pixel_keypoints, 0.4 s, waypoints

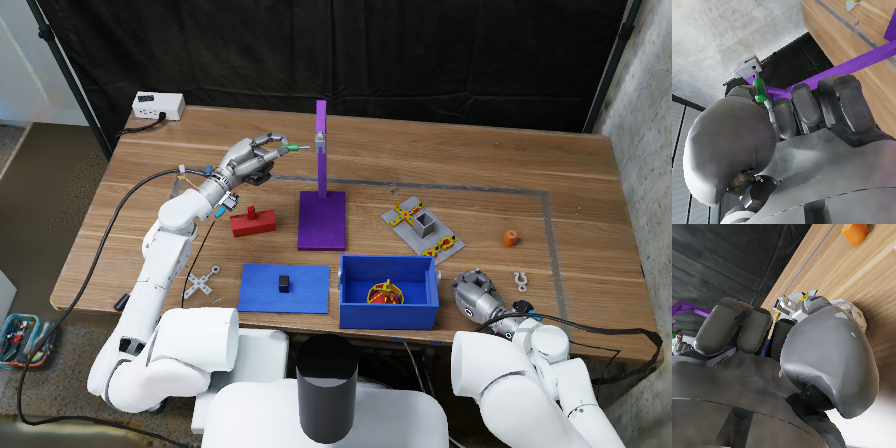R 335 124 1423, 21 -48 85, 97 19 -14, 17, tips 12 -146 236, 16 -175 240, 17 -136 140, 37 -141 133, 51 -143 120. L -110 -172 1324, 99 -13 -9, 0 -57 82, 13, tips -33 151 235, -32 172 235, -8 145 143, 13 145 141, 30 153 122. Camera 1292, 1 -59 -81

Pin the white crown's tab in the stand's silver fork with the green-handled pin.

R638620495635574495644577497i500500500 L399396500452382496451388504t500500500i500500500r500500500
